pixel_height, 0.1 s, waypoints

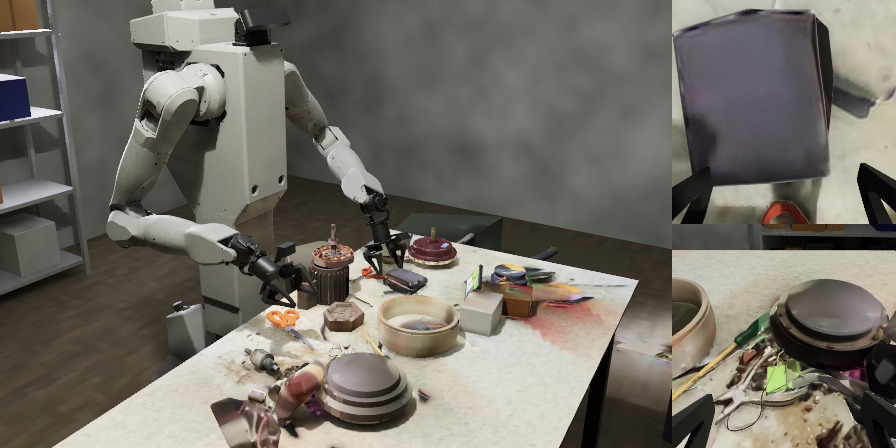R -81 742 1511, 77 37 -52, -55 -2 -84, 89. L 168 864 1959, 25 91 -33, -75 -3 -66, 89. Camera 908, 0 34 94, 100 0 0

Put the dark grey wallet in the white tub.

R303298166500500500499 L396268045501499497500
